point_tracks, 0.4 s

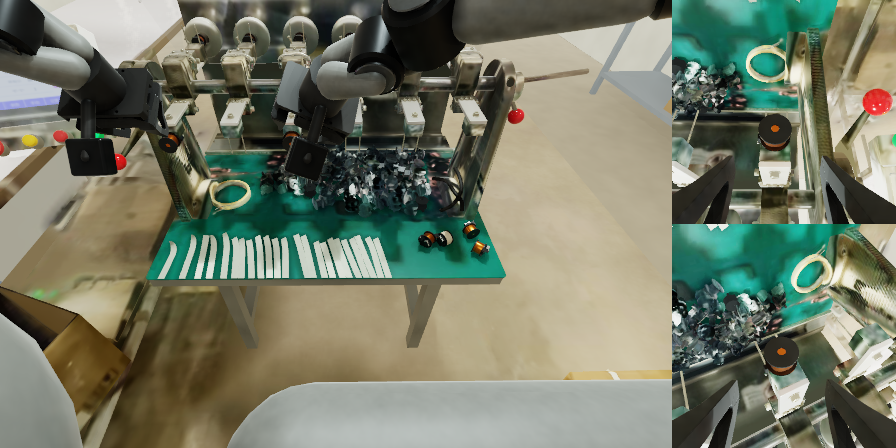R -53 -141 498, -38 19 91, -91 -28 -32, 53. L -284 -140 491, 0 24 97, -100 2 -1, 54. Base. Camera 534, -1 -70 -71
0: (329.2, 83.7, 0.389)
1: (323.1, 138.7, 0.510)
2: (277.0, 120.7, 0.486)
10: (85.1, 74.6, 0.375)
11: (119.3, 130.2, 0.491)
12: (169.4, 129.2, 0.492)
base: (0.000, 0.000, 0.000)

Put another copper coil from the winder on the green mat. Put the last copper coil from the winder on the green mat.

0: (327.9, 88.6, 0.403)
1: (323.3, 141.1, 0.524)
2: (277.9, 123.7, 0.501)
10: (95.8, 83.1, 0.389)
11: (126.2, 136.1, 0.505)
12: (175.0, 135.4, 0.506)
